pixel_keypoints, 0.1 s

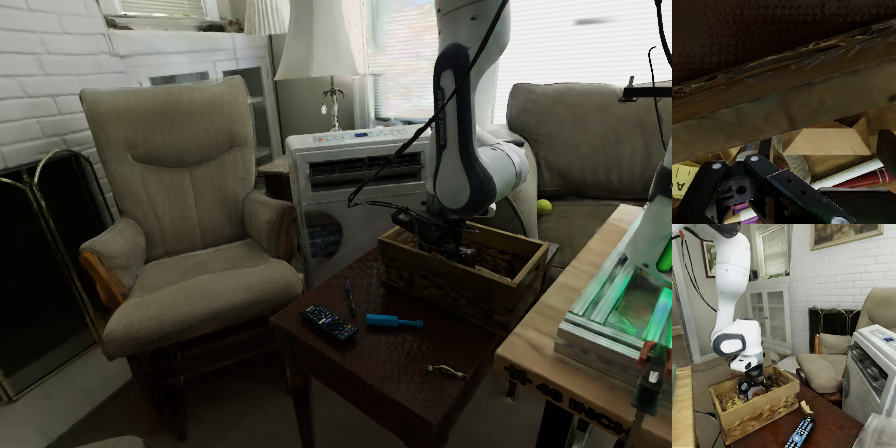R 241 123 822, 8 90 44, -49 -35 80, 75. Camera 512, -7 -90 -43

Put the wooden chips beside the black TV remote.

R609511500616590521598574481
